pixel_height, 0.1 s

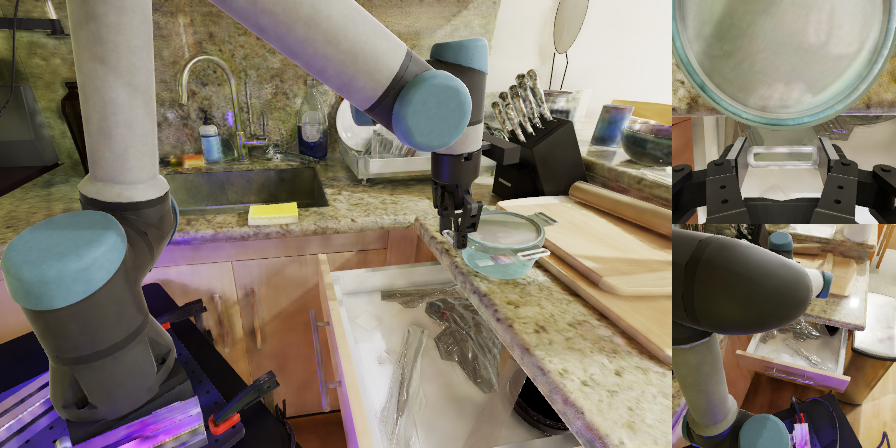R 208 286 517, 13 99 0, 15 -1 -99, 47. Camera 513, 0 46 89, 100 0 0

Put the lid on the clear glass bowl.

R456238218500500502460
